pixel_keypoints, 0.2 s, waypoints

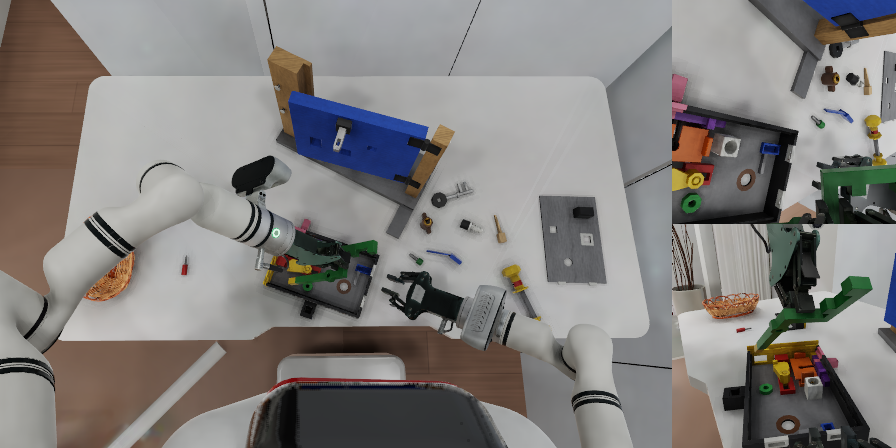R 107 117 801, -83 -26 49, 41 -88 24, 20. L 5 67 727, 64 34 69, 77 -19 -61, 12. Camera 872, 1 -25 -97

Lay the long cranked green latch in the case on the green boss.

R617625501554603502561578500 L469541517508571543498570529
